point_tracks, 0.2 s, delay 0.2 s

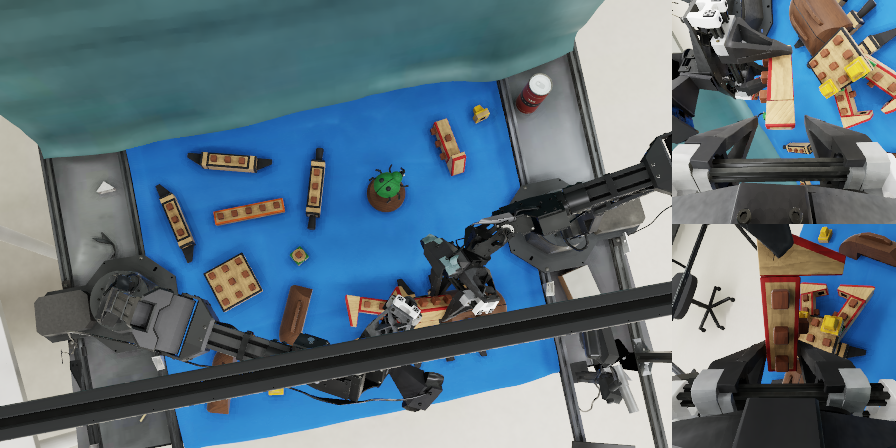R 200 156 1175, -41 75 52, -46 -66 59, 31. L 116 159 1107, 45 -36 82, -40 73 55, 55. Camera 1399, 0 -21 -98
0: (476.3, 261.0, 1.112)
1: (450.5, 317.4, 1.160)
2: (435.2, 297.2, 1.190)
10: (374.9, 350.2, 1.009)
11: (392.3, 328.0, 1.127)
12: (411.9, 300.2, 1.087)

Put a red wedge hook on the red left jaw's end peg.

0: (451.0, 263.1, 1.109)
1: (423.6, 310.5, 1.175)
2: (421.6, 302.3, 1.190)
10: (324.8, 353.6, 0.951)
11: (348.1, 341.0, 1.071)
12: (369.0, 308.9, 1.038)
